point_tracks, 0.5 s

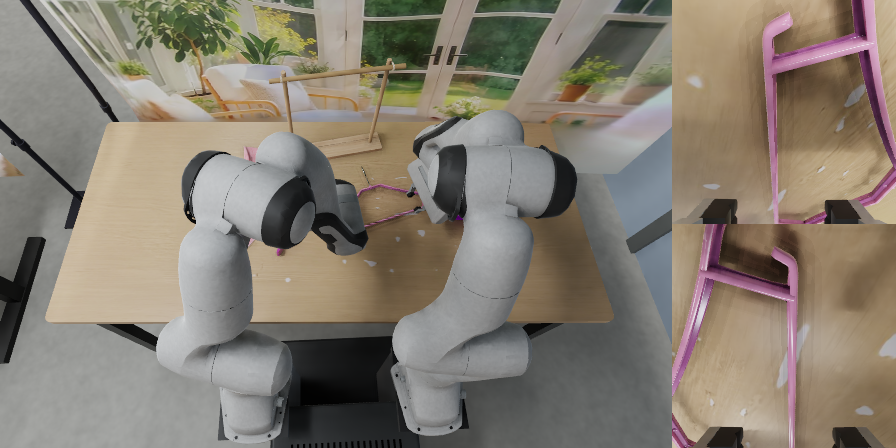R 236 -67 1247, -54 48 69, 32 88 -35, 42. L 63 -12 1219, 60 6 80, -35 -88 33, 41. Camera 1154, 0 -46 -89
0: (443.0, 179.7, 1.164)
1: (410.3, 193.0, 1.258)
2: (418.3, 210.5, 1.236)
10: (332.9, 216.7, 1.123)
11: (353.8, 210.8, 1.229)
12: (361.3, 228.9, 1.209)

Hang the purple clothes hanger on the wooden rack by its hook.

0: (439.8, 187.3, 1.201)
1: (408.5, 199.5, 1.296)
2: (416.7, 216.7, 1.275)
10: (333.4, 223.5, 1.161)
11: (354.1, 217.0, 1.266)
12: (361.5, 235.0, 1.245)
